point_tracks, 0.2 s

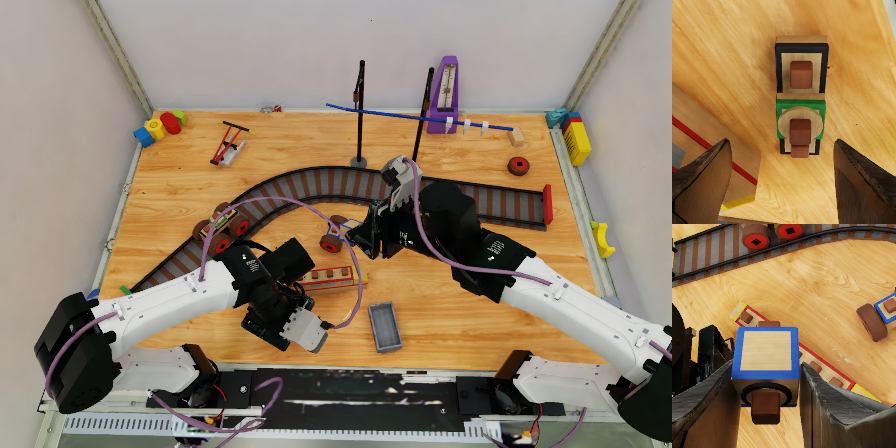R 36 11 797, -77 -29 57, 64 -37 67, 31. L -123 190 917, 21 55 81, -51 77 -39, 56. Camera 953, -2 -51 -86
0: (416.2, 252.8, 0.729)
1: (347.3, 236.2, 0.780)
2: (365.2, 225.0, 0.815)
10: (253.2, 293.2, 0.820)
11: (263.7, 334.8, 0.903)
12: (285.0, 302.8, 0.932)

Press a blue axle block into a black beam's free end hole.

0: (416.3, 252.9, 0.729)
1: (349.6, 234.8, 0.784)
2: (363.1, 226.3, 0.810)
10: (252.2, 298.2, 0.828)
11: (260.2, 341.1, 0.907)
12: (281.5, 309.6, 0.940)
